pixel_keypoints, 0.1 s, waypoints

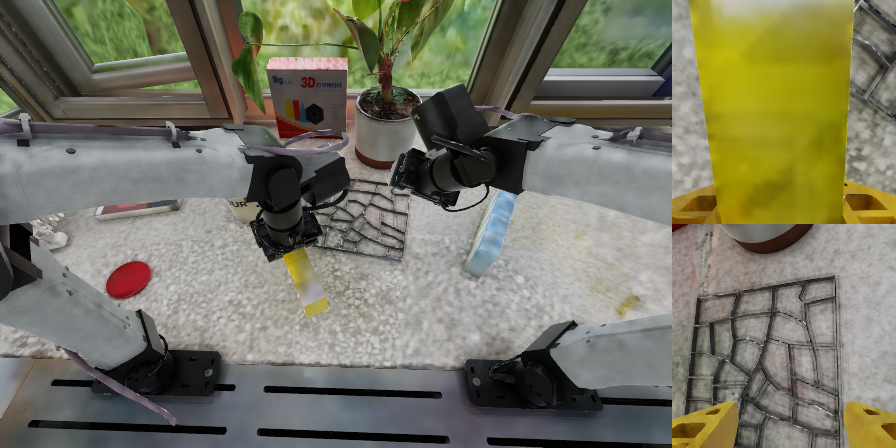R 147 -77 559, -12 -1 99, 93 34 12, 53. L -85 43 548, -6 42 90, 91 -35 23, 34. Camera 560, -1 -60 -80

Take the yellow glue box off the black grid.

R572455525530439508559455520 L403518457428545468404565463
